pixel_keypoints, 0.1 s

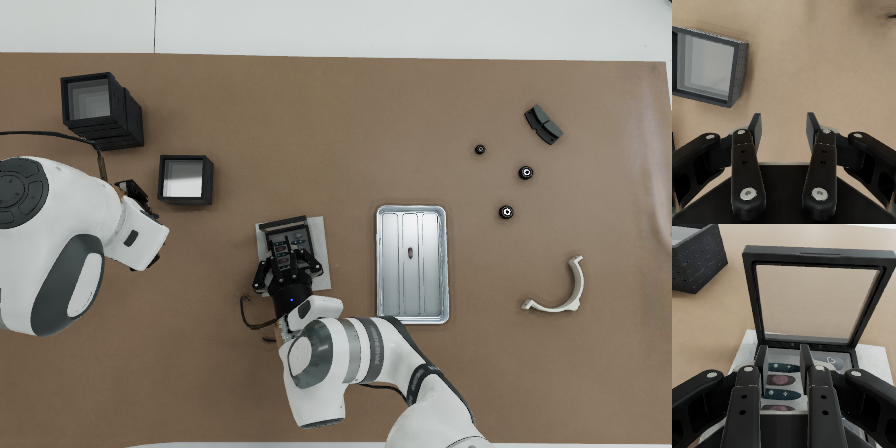R -111 42 860, -27 -76 59, 96 -28 7, 28. L -310 11 734, -3 12 99, 23 97 -11, 44. Camera 886, 3 -15 -99

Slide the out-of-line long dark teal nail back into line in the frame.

R456609500439534501448529499 L287497500322535501316485500
